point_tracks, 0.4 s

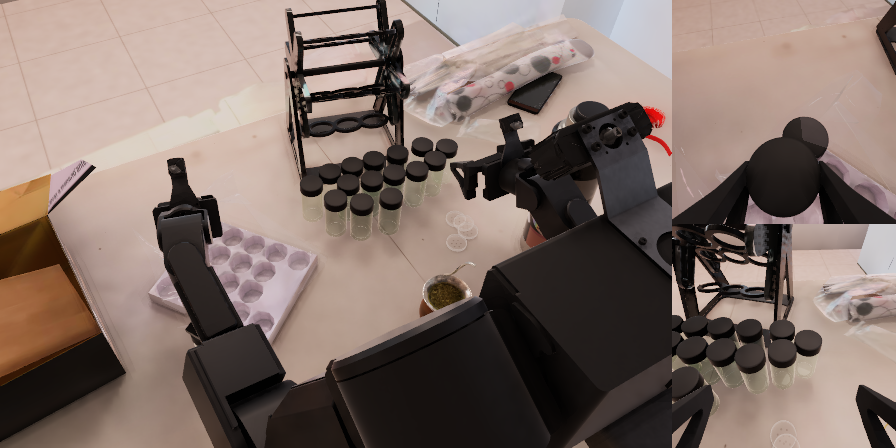R 255 -115 1041, -42 -38 82, 89 -34 31, 99. L -255 -23 1025, -18 -23 95, 97 -17 15, 44. Camera 897, 0 -65 -76
0: (525.0, 180.6, 0.942)
1: (450.8, 169.6, 1.023)
2: (505.2, 149.5, 1.059)
10: (187.0, 227.4, 0.911)
11: (209.4, 208.0, 1.030)
12: (172.6, 214.1, 1.021)

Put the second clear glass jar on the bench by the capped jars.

0: (526.2, 179.8, 0.942)
1: (451.9, 168.8, 1.022)
2: (506.3, 148.7, 1.059)
10: (190.2, 224.8, 0.845)
11: (202.2, 205.3, 0.960)
12: (189.9, 206.9, 0.958)
